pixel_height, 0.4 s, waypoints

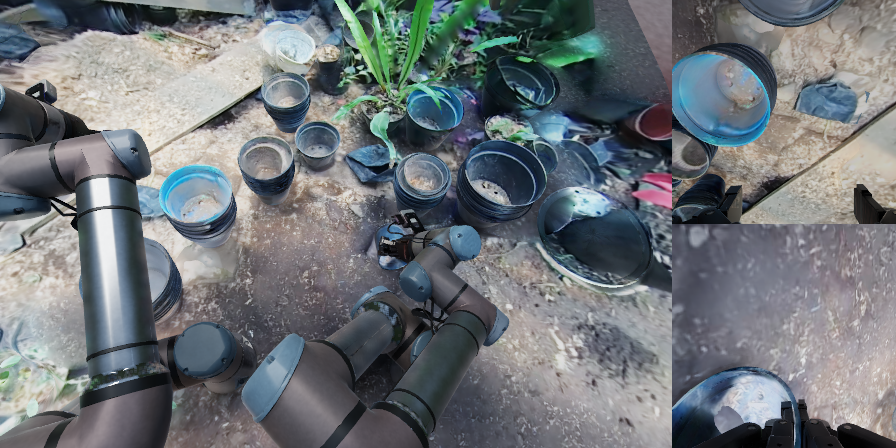R 153 989 431, -45 84 30, -84 -51 18, 6. L -469 645 515, 3 88 47, -100 2 3, 87. Camera 1088, 2 89 46, 100 -2 0

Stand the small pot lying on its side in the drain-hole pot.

R385246137522457485494
